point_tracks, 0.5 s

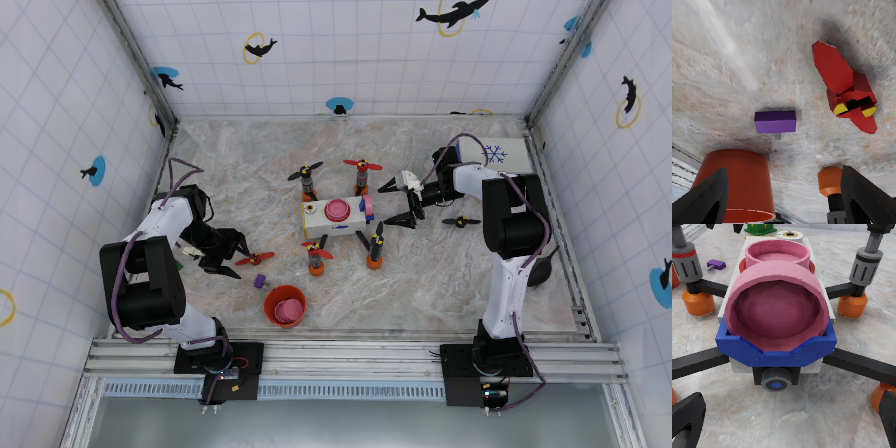R 128 -47 1011, -93 24 28, -9 -89 45, 91. L -231 100 957, 47 53 71, 29 -85 45, 59. Camera 950, -2 -49 -87
0: (432.0, 193.8, 0.978)
1: (388.8, 224.9, 0.986)
2: (382.4, 187.4, 1.036)
10: (206.8, 240.3, 0.872)
11: (247.5, 250.7, 0.975)
12: (234.7, 279.7, 0.939)

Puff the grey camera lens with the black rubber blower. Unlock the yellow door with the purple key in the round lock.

0: (431.8, 194.9, 0.977)
1: (388.6, 225.5, 0.973)
2: (381.1, 188.4, 1.028)
10: (207.4, 244.1, 0.874)
11: (249.0, 254.4, 0.974)
12: (236.6, 283.9, 0.936)
